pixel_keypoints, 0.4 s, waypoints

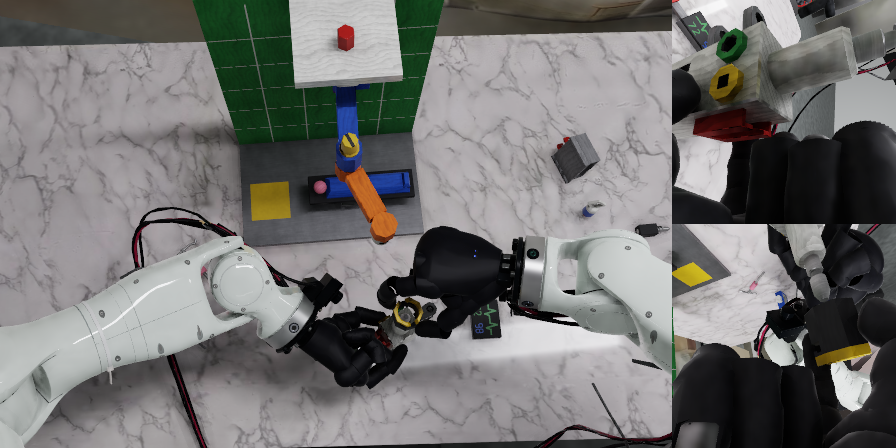R 86 109 861, -49 75 44, 76 61 -21, 31, tips -18 -134 199, -6 -169 191, -30 -137 94, -13 -136 82, 2 -128 80. L 78 155 992, 72 -32 61, 56 80 -24, 33, tips -36 144 188, -25 178 183, -29 139 86, -18 136 76, 1 130 70. Camera 1124, 0 -29 -96

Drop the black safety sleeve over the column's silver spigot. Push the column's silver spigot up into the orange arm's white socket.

R626532525563629520576645528t500500500i500500500 L494722500560673504552656496t500500500
